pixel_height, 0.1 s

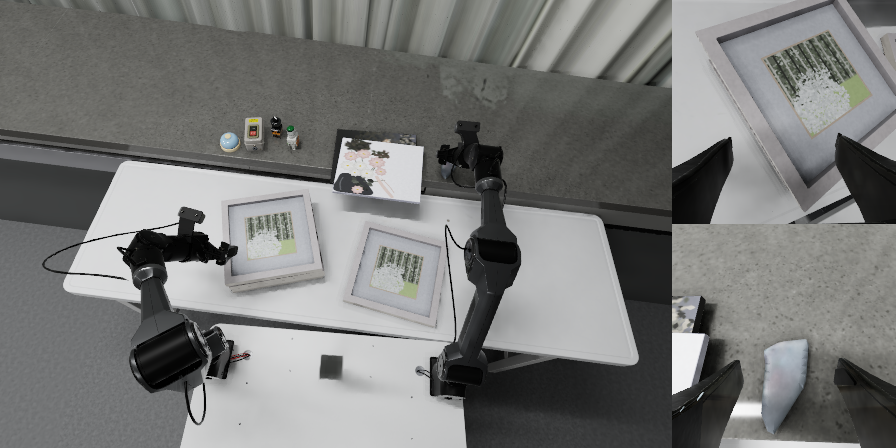R 376 842 675, 7 75 66, 99 0 -10, 70. L -278 847 375, 37 82 43, 91 -22 -36, 85. Camera 1001, 2 89 46, 100 -2 0

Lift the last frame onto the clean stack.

R457153167501500500499 L219246154500500500499
